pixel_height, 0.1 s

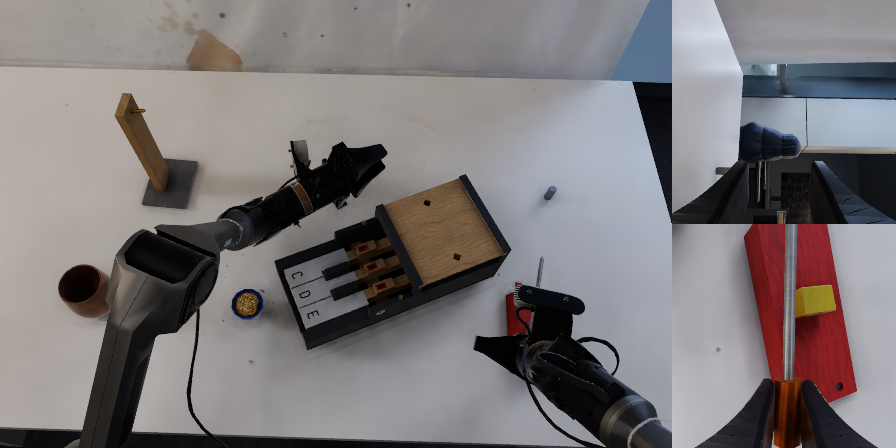R 278 799 201, 17 93 32, 95 -7 -29, 14. L 64 756 512, 86 0 52, 1 -100 0, 33. Camera 875, 0 89 46, 100 0 0

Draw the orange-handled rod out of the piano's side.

R540331081503509499486 L376159119500500500499
